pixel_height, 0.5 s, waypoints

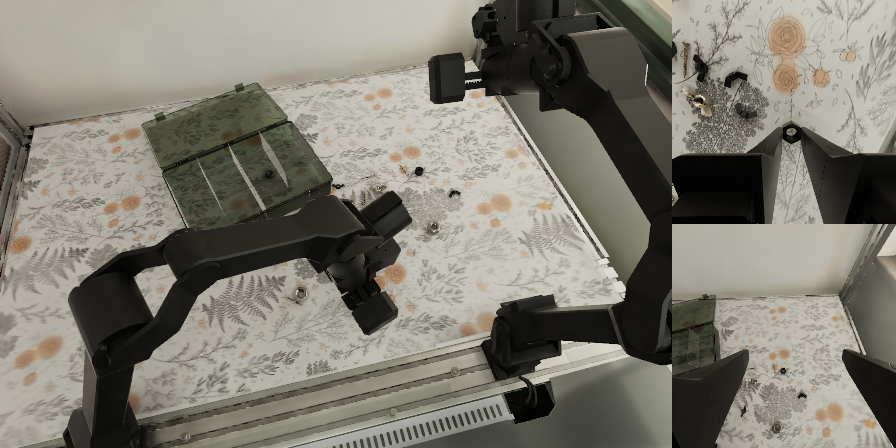R 206 422 533, -16 65 74, 98 1 20, 86. L 29 676 294, 14 99 9, 51 1 -86, 14. Camera 716, 0 84 54, 100 0 0

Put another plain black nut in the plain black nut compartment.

R473076295500500500500 L337261070500501500486
